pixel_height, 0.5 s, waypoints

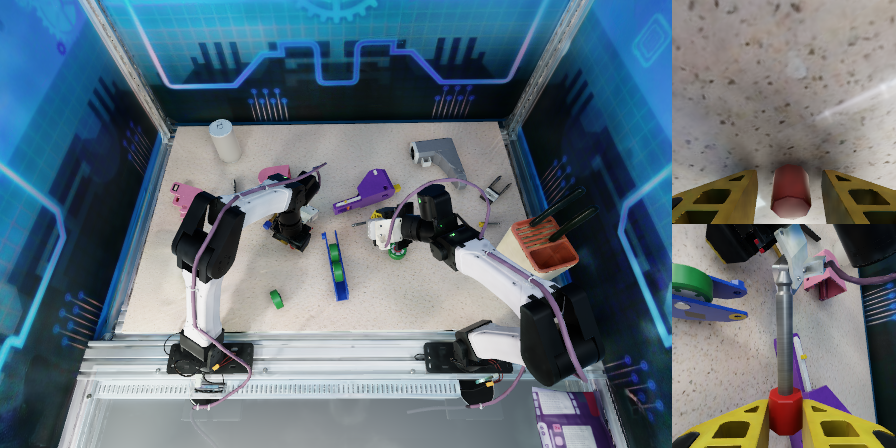R 84 796 458, -72 53 46, -6 -70 72, 15. L -134 936 468, -4 100 -6, 87 1 -49, 32. Camera 951, -1 87 49, 100 2 0

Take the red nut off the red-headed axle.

R376221155500500500485 L292240043500500500501
